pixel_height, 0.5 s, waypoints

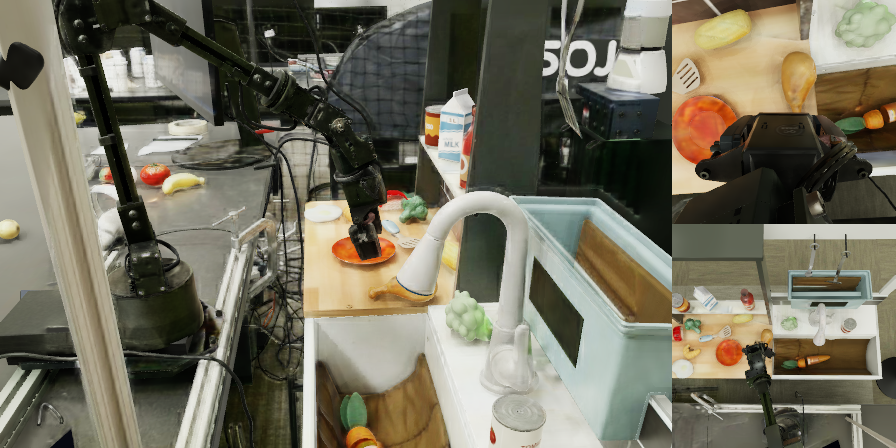R 36 322 693, 27 96 7, -8 9 -99, 49. Camera 549, -1 40 92, 100 2 0

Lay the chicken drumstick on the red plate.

R413274183490500516500
